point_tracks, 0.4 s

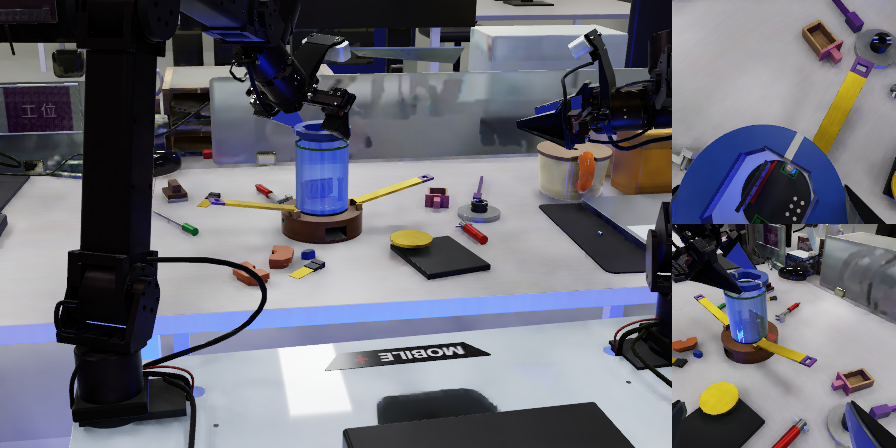R 263 -140 1102, -88 2 48, 45 -31 84, 86. L -21 -135 1188, 44 48 76, 78 22 -59, 81. Camera 437, 1 -94 -35
0: (630.6, 110.0, 1.044)
1: (524.9, 126.6, 1.057)
2: (545.2, 110.2, 1.146)
10: (280.3, 77.8, 1.097)
11: (349.4, 135.0, 1.158)
12: (295.1, 124.0, 1.217)

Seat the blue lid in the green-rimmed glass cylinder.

0: (630.8, 109.8, 1.044)
1: (525.0, 126.4, 1.057)
2: (545.4, 109.9, 1.147)
10: (281.1, 80.7, 1.095)
11: (337.9, 135.9, 1.170)
12: (305.2, 129.1, 1.204)
